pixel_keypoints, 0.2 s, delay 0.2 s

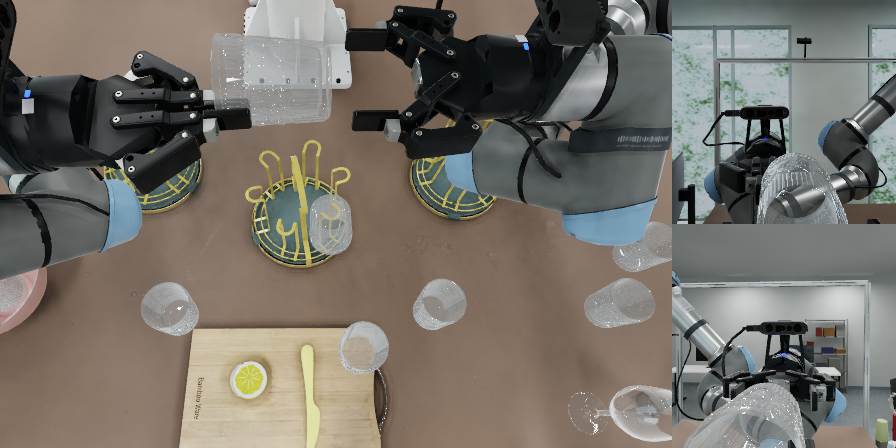R -85 -93 366, 99 -9 11, 12 91 -40, 8. L 10 -128 379, -100 2 -8, -5 -91 40, 88. Camera 815, 7 -41 -91

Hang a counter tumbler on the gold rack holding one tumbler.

R253348499400322495401350504 L615291509482226506487361512
